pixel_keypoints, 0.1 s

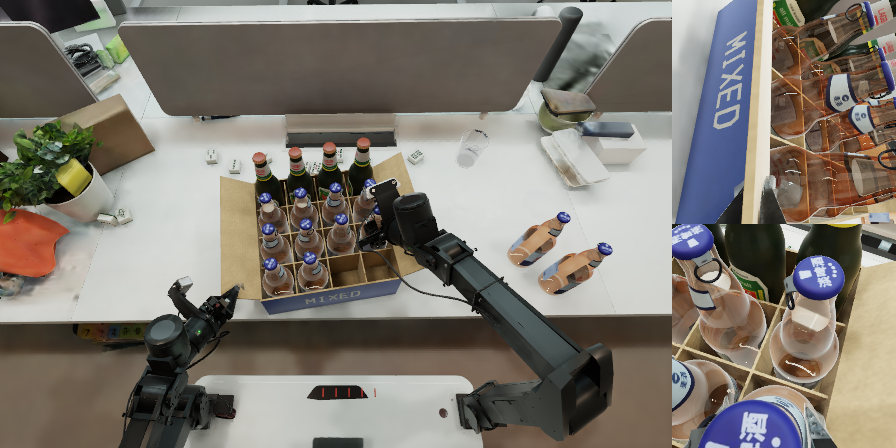R 94 -12 802, -36 -26 90, 88 -42 23, 41. L -222 148 767, 40 -55 73, 56 -48 -67, 4. Camera 896, 0 -48 -87

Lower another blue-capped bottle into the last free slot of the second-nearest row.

R568517512536497516544491504 L362664500401598503399602497
